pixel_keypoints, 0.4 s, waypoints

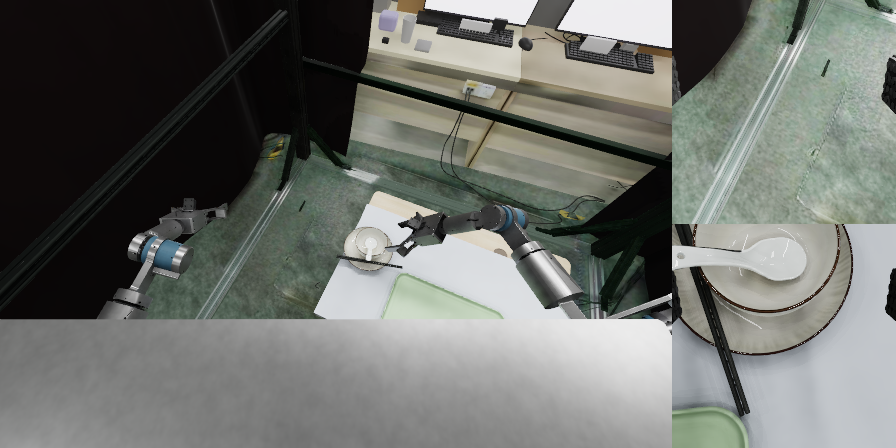R 189 45 968, -46 17 87, 50 -76 41, 92. L -400 -58 930, -1 -30 95, 100 0 1, 92. Base. Camera 1002, 1 -51 -86

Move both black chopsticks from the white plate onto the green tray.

R585534513556570499560526507 L359488500393473500358473500 B500500500
